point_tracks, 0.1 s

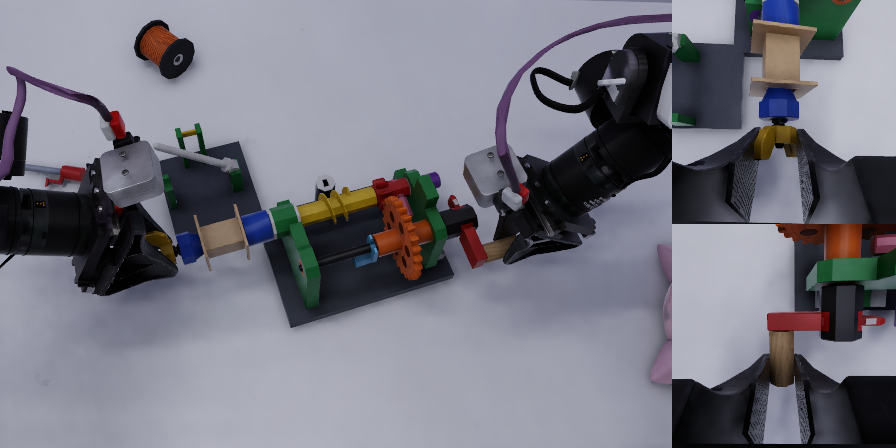R 175 22 700, -64 53 55, -32 -84 44, 18. L -171 28 679, 80 6 59, 32 79 -52, 27. Camera 706, 5 -47 -88
0: (606.7, 179.0, 0.634)
1: (514.2, 261.3, 0.692)
2: (498.5, 230.2, 0.709)
10: (36.2, 247.3, 0.608)
11: (169.0, 271.7, 0.666)
12: (159.9, 233.4, 0.691)

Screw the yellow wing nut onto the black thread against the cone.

0: (606.0, 178.9, 0.635)
1: (510.1, 253.9, 0.697)
2: (501.7, 237.4, 0.706)
10: (35.7, 245.6, 0.607)
11: (168.5, 269.3, 0.666)
12: (159.9, 233.6, 0.690)
